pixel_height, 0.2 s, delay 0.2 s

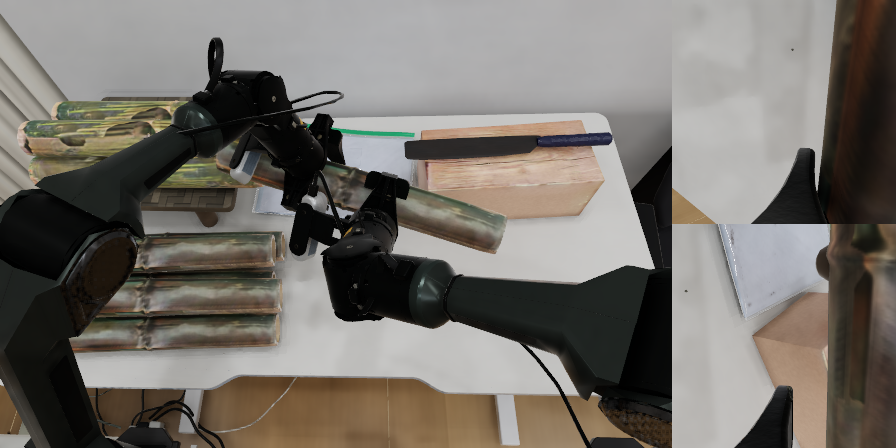R 28 580 329, 16 69 71, 27 -72 64, 84. L -48 604 399, 34 94 10, 36 -22 91, 67. Camera 855, -5 88 48, 100 6 0

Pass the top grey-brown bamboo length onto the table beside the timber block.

R380202253502499503499 L328183251500500500478
